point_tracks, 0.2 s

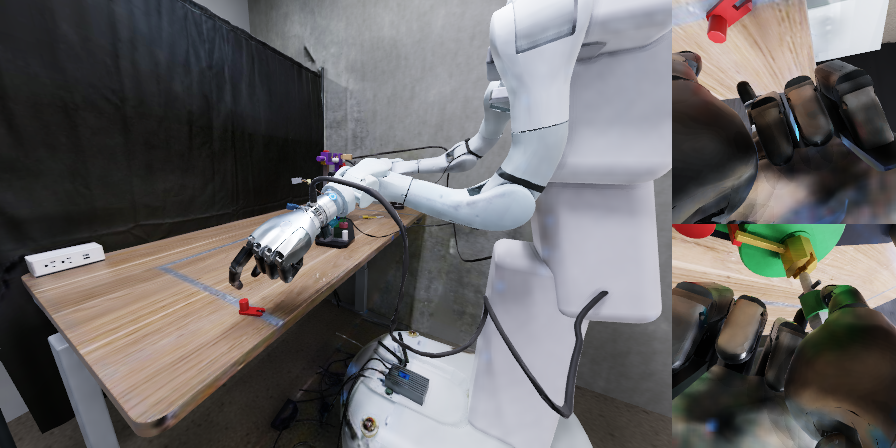R -7 -107 1052, -33 84 -43, 91 15 -40, 19, tips -20 -147 242, -20 -177 243, -5 -143 145, 21 -137 143, 37 -147 131. L -165 105 463, -49 81 32, -21 25 -95, 38, tips -45 143 232, -44 191 230, -20 155 132, 0 156 130, 15 166 116. Camera 294, 0 -97 -26
0: (343.0, 178.1, 1.104)
1: (330.2, 198.8, 1.060)
2: (338.4, 199.8, 1.045)
3: (-0.020, -0.147, 0.242)
4: (-0.020, -0.177, 0.243)
5: (-0.005, -0.143, 0.145)
6: (0.021, -0.137, 0.143)
7: (0.037, -0.147, 0.131)
10: (274.9, 228.6, 0.424)
11: (240.4, 286.8, 0.436)
12: (257.0, 272.6, 0.490)
13: (-0.045, 0.143, 0.232)
14: (-0.044, 0.191, 0.230)
15: (-0.020, 0.155, 0.132)
16: (0.000, 0.156, 0.130)
17: (0.015, 0.166, 0.116)

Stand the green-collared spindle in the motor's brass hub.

0: (343.1, 178.7, 1.105)
1: (332.4, 199.7, 1.058)
2: (336.5, 200.2, 1.050)
5: (-0.005, -0.142, 0.145)
6: (0.021, -0.138, 0.143)
10: (274.9, 228.6, 0.424)
11: (240.0, 287.0, 0.435)
12: (257.3, 272.4, 0.491)
